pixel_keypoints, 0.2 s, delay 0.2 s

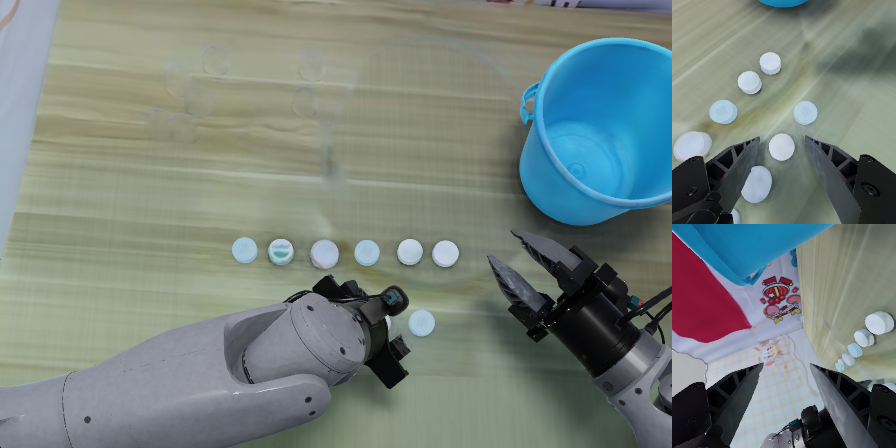R 186 28 730, -69 -68 24, -24 53 81, 53. L 54 122 835, 35 -1 94, 61 76 -22, 54. Camera 862, 1 -28 -96

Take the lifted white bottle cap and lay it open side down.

R757657500687510497655564502 L492617432550637441508559443
